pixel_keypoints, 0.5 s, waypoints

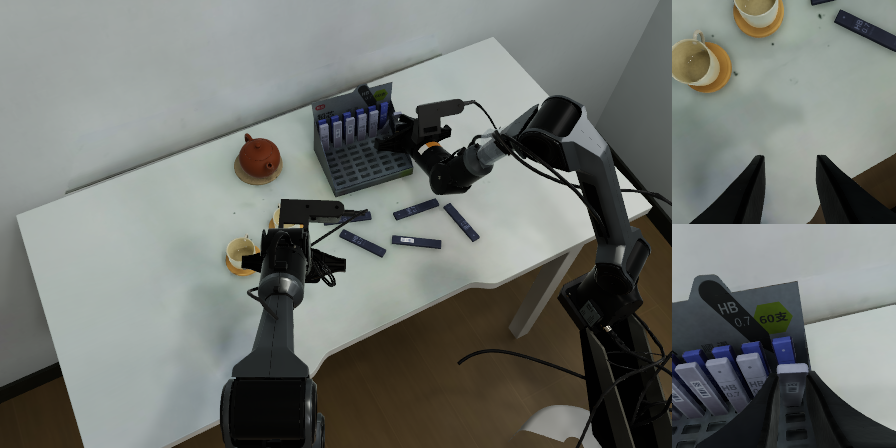R 130 -216 1349, -38 -59 72, 93 -21 31, 17. L -66 76 1091, 0 19 98, 100 3 0, 31. Camera 1123, 0 -54 -84

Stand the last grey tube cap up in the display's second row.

R589383500558352509567349505 L457552500478567500445566500
